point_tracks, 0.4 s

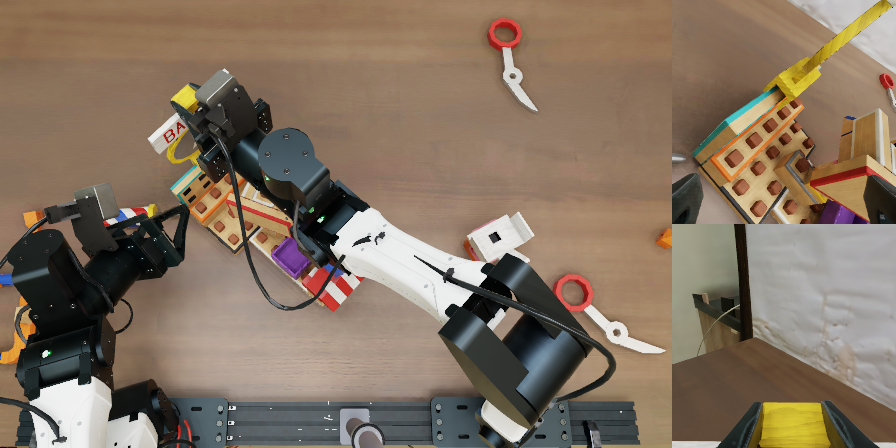R -178 -149 689, -75 -64 17, 66 -71 24, 30. L -233 -9 761, 35 -64 68, 82 -13 -55, 79. Camera 896, 1 -29 -96
0: (261.6, 162.1, 0.669)
1: (174.4, 114.5, 0.683)
2: (204.1, 87.3, 0.695)
10: (104.5, 280.7, 0.678)
11: (186.4, 211.9, 0.733)
12: (137.8, 222.4, 0.788)

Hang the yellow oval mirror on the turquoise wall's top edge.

0: (263.0, 166.5, 0.681)
1: (182.2, 115.1, 0.697)
2: (201.6, 97.3, 0.705)
10: (104.5, 280.7, 0.679)
11: (186.6, 211.9, 0.733)
12: (137.8, 222.5, 0.788)
